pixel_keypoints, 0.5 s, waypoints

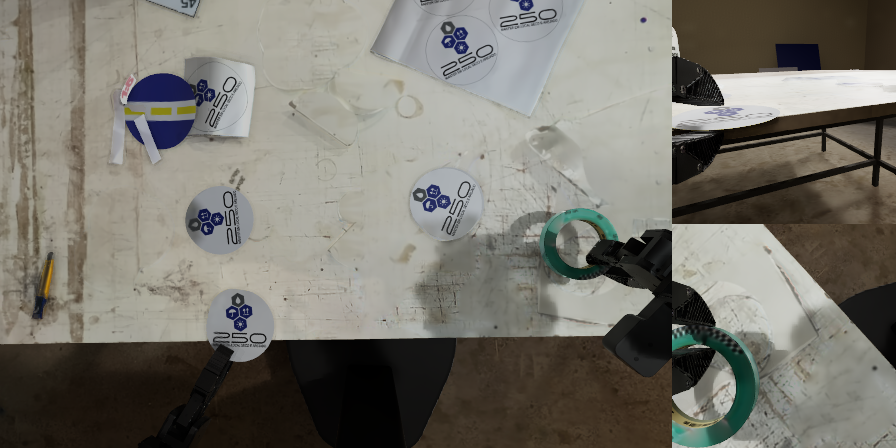R 400 58 611, 7 4 100, -76 -64 8, 19. L -189 223 702, 44 -86 23, -3 25 97, 23. Camera 705, -7 -3 -100

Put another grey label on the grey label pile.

R823567500772564501760551498 L348802465387696453385697484
